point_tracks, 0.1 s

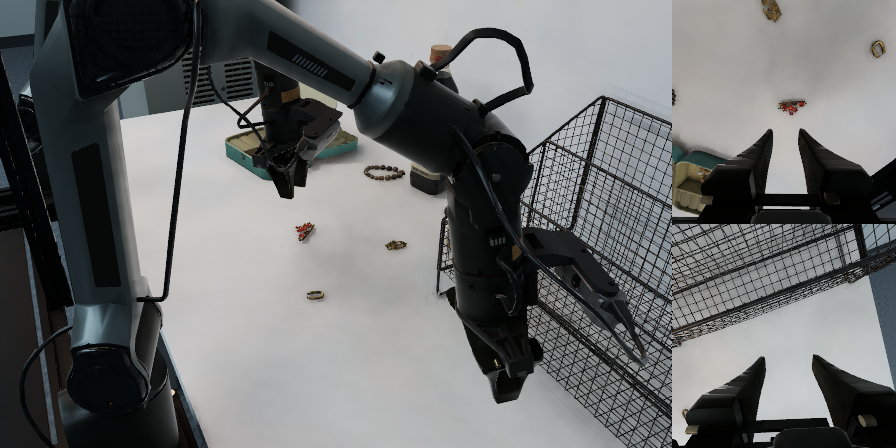R 150 132 575, 18 82 54, 13 53 -84, 59. L -65 -59 905, 8 85 52, -46 49 -74, 30. Camera 507, 0 -85 -53
0: (489.1, 264.2, 0.510)
1: (481.1, 335.3, 0.608)
2: (510.2, 395.4, 0.542)
10: (282.6, 107.9, 0.843)
11: (283.8, 192.0, 0.887)
12: (300.9, 177.0, 0.924)

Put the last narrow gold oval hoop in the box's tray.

0: (489.0, 264.2, 0.510)
1: (481.0, 335.0, 0.609)
2: (510.4, 395.7, 0.542)
10: (286.5, 121.8, 0.814)
11: (289.5, 208.4, 0.857)
12: (304.6, 191.2, 0.896)
